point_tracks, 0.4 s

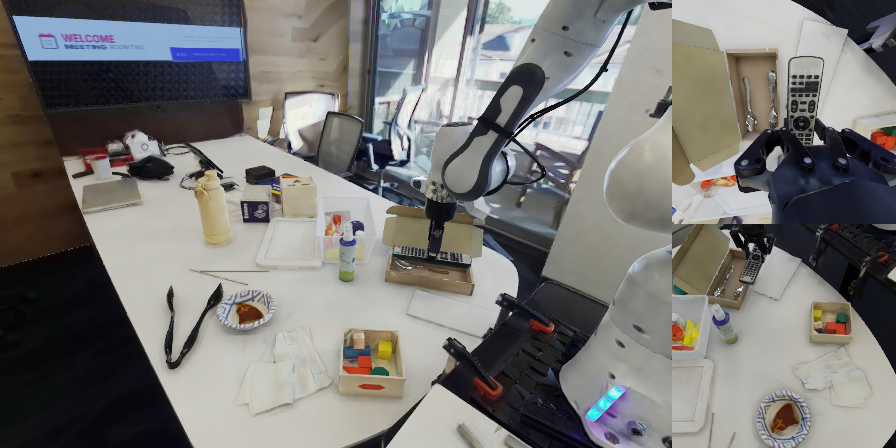R 259 79 912, -2 88 48, -26 46 -85, 49. Camera 642, 2 -89 -46
0: (438.9, 213.8, 0.855)
1: (431.8, 246.8, 0.942)
2: (431.4, 260.4, 0.883)

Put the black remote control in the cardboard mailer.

0: (438.4, 210.6, 0.958)
1: (432.7, 244.3, 1.026)
2: (431.4, 249.0, 1.002)
